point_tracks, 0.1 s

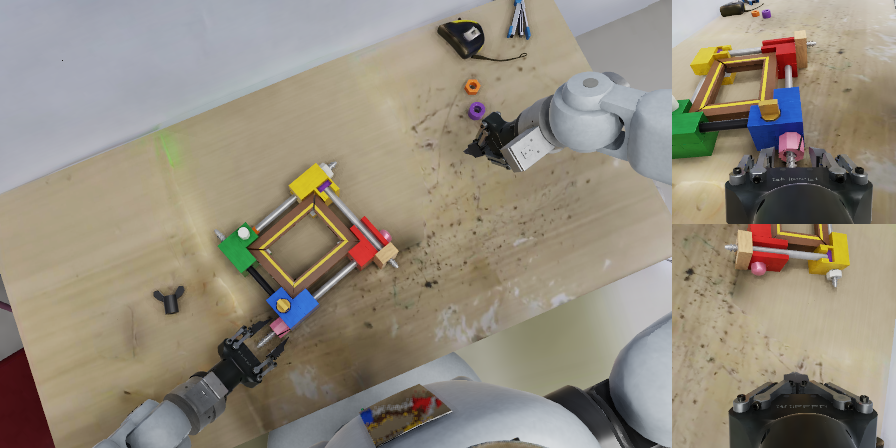R 224 -124 1155, -36 6 93, -55 -82 -17, 0. L -105 189 1201, 53 -41 74, 65 76 -5, 43. Camera 1239, 0 -22 -98
0: (509.7, 138.9, 1.043)
1: (470.3, 156.0, 1.157)
2: (464.2, 146.2, 1.153)
10: (233.4, 368.9, 1.112)
11: (288.4, 344.3, 1.200)
12: (265.7, 317.2, 1.203)

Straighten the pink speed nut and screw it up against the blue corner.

10: (226.3, 360.7, 1.116)
11: (285.4, 341.3, 1.198)
12: (263.0, 314.4, 1.210)
